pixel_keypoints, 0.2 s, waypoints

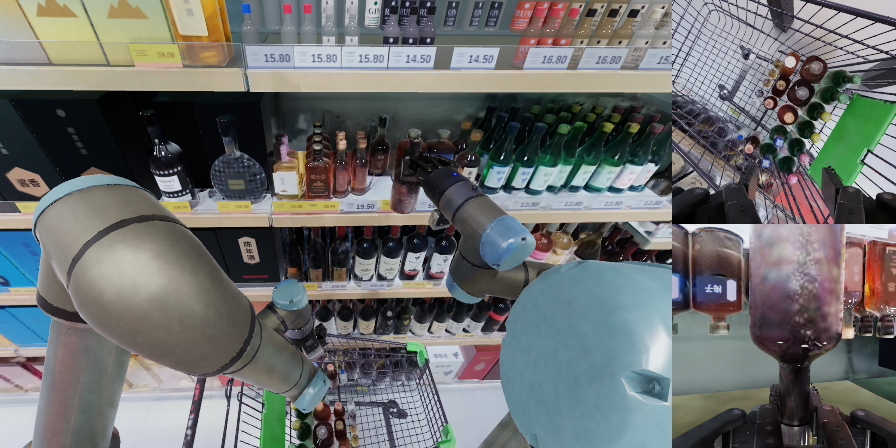R 172 -156 682, -31 -63 71, -95 19 -24, 24. L -84 383 879, 6 74 67, -82 42 -39, 55. Camera 1871, 1 -75 -66

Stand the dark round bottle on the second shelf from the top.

R597423550574384540567385549 L469688559464725555483705550
